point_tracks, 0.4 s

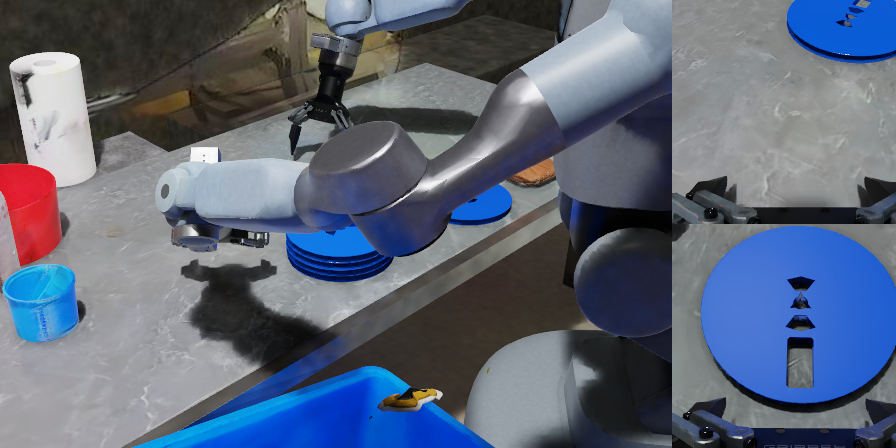R -43 -124 1672, -23 97 9, -87 -25 43, 103. L -178 36 1373, 0 24 97, 100 0 0, 103. Camera 742, 0 -87 -50
0: (328.3, 101.4, 1.662)
1: (341.3, 167.9, 1.646)
2: (287.8, 154.5, 1.698)
10: (215.9, 228.8, 1.257)
11: (264.3, 246.1, 1.373)
12: (188.2, 246.0, 1.374)

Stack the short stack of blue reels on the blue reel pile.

0: (327.8, 103.3, 1.669)
1: (340.4, 169.6, 1.653)
2: (287.2, 155.9, 1.706)
10: (211.6, 233.3, 1.265)
11: (259.8, 251.1, 1.382)
12: (184.3, 251.0, 1.382)
